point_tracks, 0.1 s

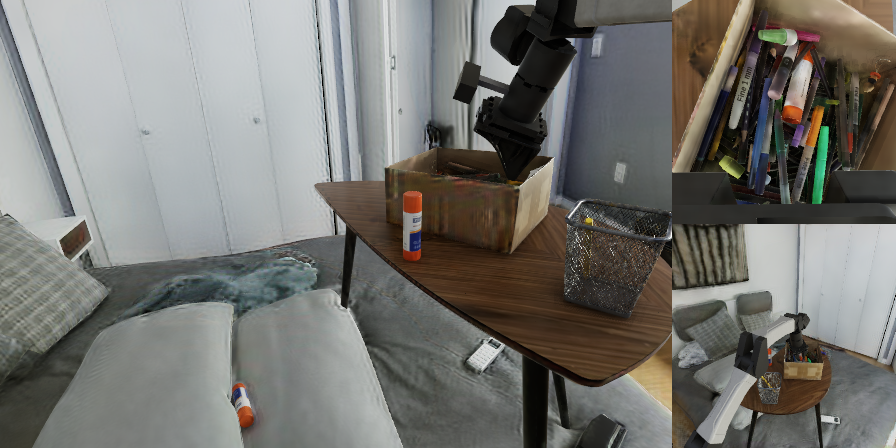R 292 -88 672, -21 69 69, 32 -62 72, 21. Camera 304, -6 -92 -39
0: (556.8, 104.9, 0.590)
1: (514.2, 177.1, 0.658)
2: (514.4, 164.0, 0.687)

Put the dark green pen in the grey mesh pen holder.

0: (546.3, 118.4, 0.608)
1: (506.4, 187.2, 0.677)
2: (506.6, 173.8, 0.706)
